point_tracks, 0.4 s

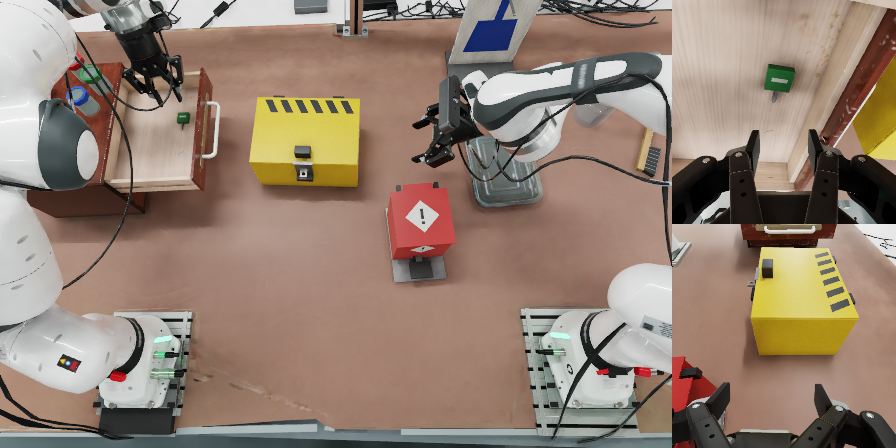R 188 -194 973, -66 18 73, 9 -95 31, 88. L -411 -307 992, 19 69 70, 97 -24 -3, 45. Camera 1038, -5 -32 -95
0: (457.5, 126.4, 0.885)
1: (413.0, 164.0, 0.956)
2: (414.4, 124.4, 0.989)
10: (144.1, 51.4, 0.908)
11: (182.2, 96.2, 0.991)
12: (157.0, 102.7, 0.993)

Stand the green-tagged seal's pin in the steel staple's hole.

0: (457.6, 126.4, 0.886)
1: (413.1, 163.9, 0.956)
2: (414.4, 124.5, 0.990)
10: (156.2, 61.8, 0.961)
11: (190.5, 105.2, 1.038)
12: (166.3, 110.8, 1.041)
